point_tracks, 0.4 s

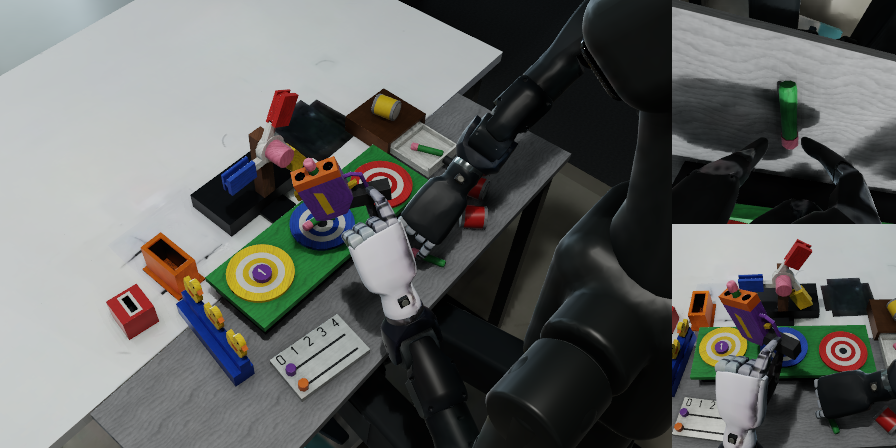R 152 42 1263, -27 46 85, -47 70 -53, 26, tips 12 97 168, 13 142 186, -2 93 119, -22 96 123, -41 100 123. L 52 -38 1069, -12 -82 56, -8 -55 -83, 28, tips 31 106 165, 32 157 173, 30 105 106, 50 108 102, 68 113 99. Camera 1036, 0 -62 -78
0: (451.9, 215.8, 1.161)
1: (429.0, 238.7, 1.275)
2: (418.1, 257.9, 1.251)
3: (0.012, 0.097, 0.168)
4: (0.013, 0.142, 0.186)
5: (-0.002, 0.093, 0.119)
6: (-0.022, 0.096, 0.123)
7: (-0.041, 0.100, 0.123)
10: (384.0, 268.1, 1.002)
11: (370.5, 188.8, 1.049)
12: (371.8, 207.7, 1.089)
13: (0.031, 0.106, 0.165)
14: (0.032, 0.157, 0.173)
15: (0.030, 0.105, 0.106)
16: (0.050, 0.108, 0.102)
17: (0.068, 0.113, 0.099)

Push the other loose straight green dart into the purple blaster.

0: (449.1, 213.3, 1.155)
1: (424.0, 236.5, 1.268)
2: (413.0, 255.4, 1.242)
3: (0.012, 0.098, 0.168)
10: (383.9, 268.2, 1.002)
11: (370.7, 193.6, 1.059)
12: (371.4, 203.3, 1.079)
14: (0.032, 0.156, 0.173)
